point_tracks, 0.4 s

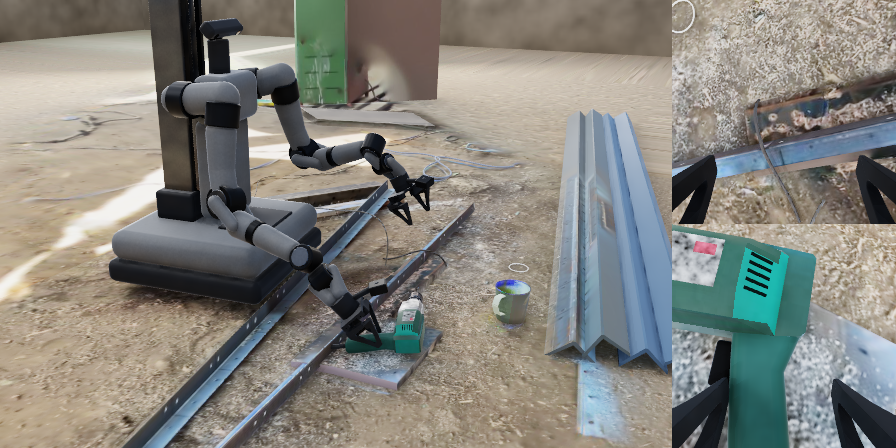R 97 268 1625, 69 70 19, -3 29 -96, 66. L 247 -29 2060, 47 86 17, -65 47 -59, 88. Camera 877, 0 -94 -34
0: (342.1, 302.2, 1.602)
1: (376.3, 328.6, 1.666)
2: (377.2, 344.6, 1.584)
10: (399.9, 179.6, 2.039)
11: (407.5, 222.9, 2.028)
12: (428.2, 206.2, 2.092)

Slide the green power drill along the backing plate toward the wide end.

0: (329.5, 274.9, 1.598)
1: (363.6, 302.1, 1.668)
2: (362.1, 320.4, 1.573)
10: (399.9, 179.7, 2.039)
11: (407.3, 223.1, 2.027)
12: (428.3, 206.2, 2.092)
